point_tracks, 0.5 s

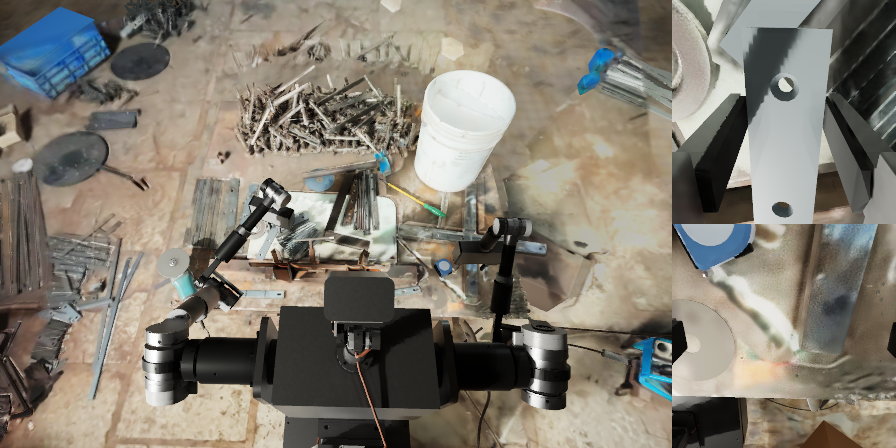R 462 152 1338, 1 50 87, 100 0 -1, 82. L -232 17 1460, -7 46 88, 94 34 -11, 30. Camera 1364, -1 -51 -86
0: (480.0, 252.8, 1.234)
1: (454.4, 267.8, 1.338)
2: (483.8, 268.0, 1.337)
10: (272.3, 212.9, 1.354)
11: (280.8, 230.7, 1.457)
12: (268.8, 226.2, 1.462)

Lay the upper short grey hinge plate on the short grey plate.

0: (479.9, 252.8, 1.234)
1: (454.3, 267.8, 1.338)
2: (483.8, 267.9, 1.337)
10: (246.2, 232.1, 1.316)
11: (254.3, 245.8, 1.424)
12: (249.0, 247.4, 1.420)
